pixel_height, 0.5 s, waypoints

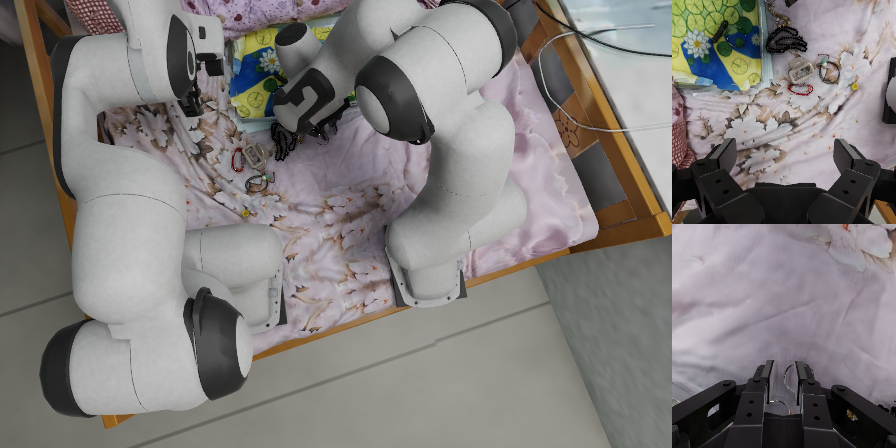R -20 1172 425, 21 94 -27, -79 0 -62, 19. L -270 875 402, -2 100 -1, 12 -1 -99, 85. Camera 1214, 0 99 16, 100 0 0

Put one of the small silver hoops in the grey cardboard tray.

R328134024500500500501
